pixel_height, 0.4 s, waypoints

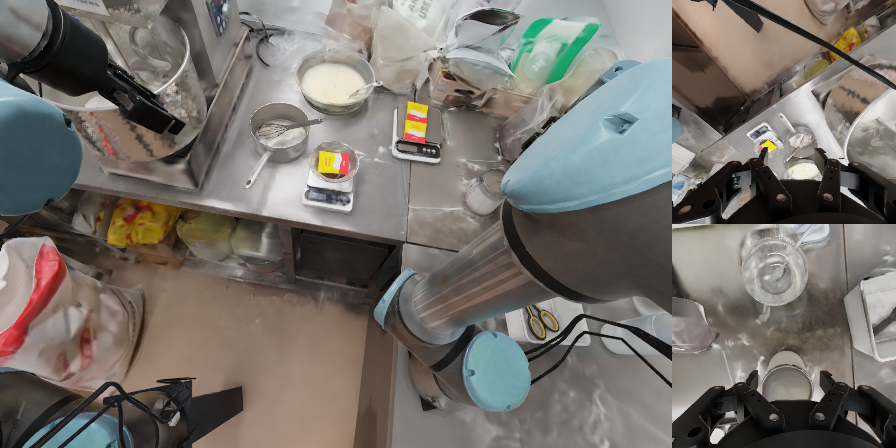R 510 621 429, 0 100 1, -25 1 -97, 87. L -219 369 342, 31 90 31, -71 0 70, 68. Camera 740, 9 90 42, 100 -10 0

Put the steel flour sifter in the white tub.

R505186092500500500500 L163112371
